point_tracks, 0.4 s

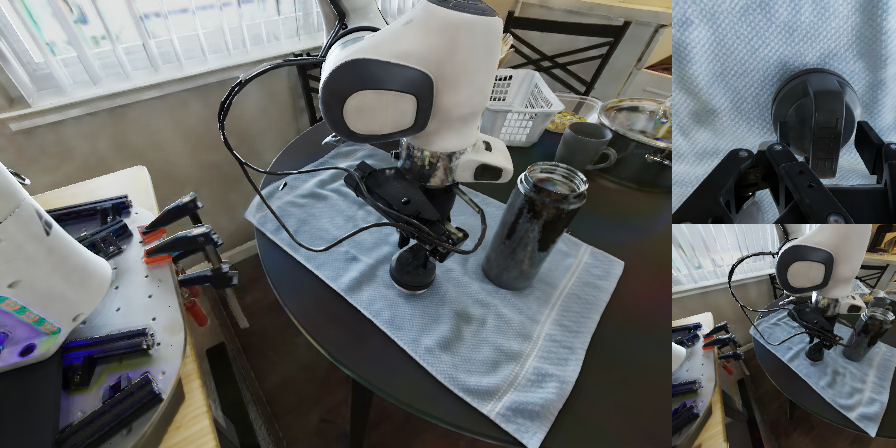R 131 47 533, 4 72 70, -58 -55 60, 52. Camera 483, -4 -72 -69
0: (427.1, 195.6, 0.449)
1: (432.6, 266.4, 0.511)
2: (400.6, 239.7, 0.555)

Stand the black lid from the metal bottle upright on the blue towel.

0: (436.2, 149.3, 0.398)
1: (450.9, 241.7, 0.449)
2: (396.9, 201.7, 0.515)
